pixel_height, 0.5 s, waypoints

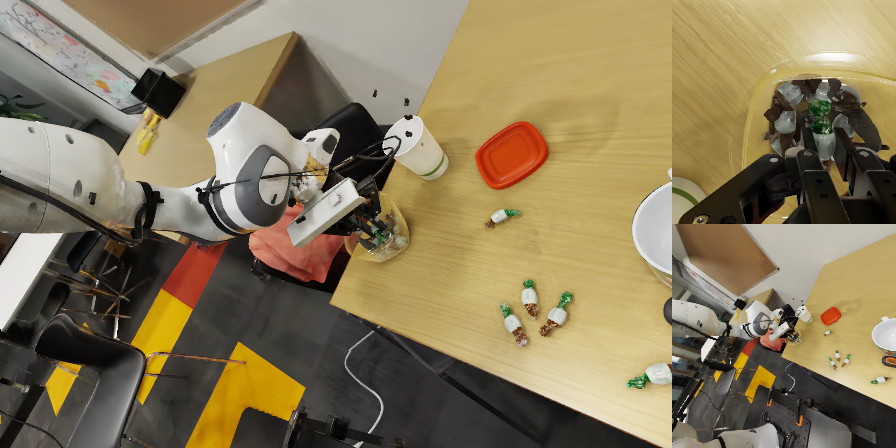R -399 551 500, 0 100 -1, -98 0 -21, 19. Camera 604, -53 60 60, 74 67 0

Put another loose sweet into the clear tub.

R364223082500500500515
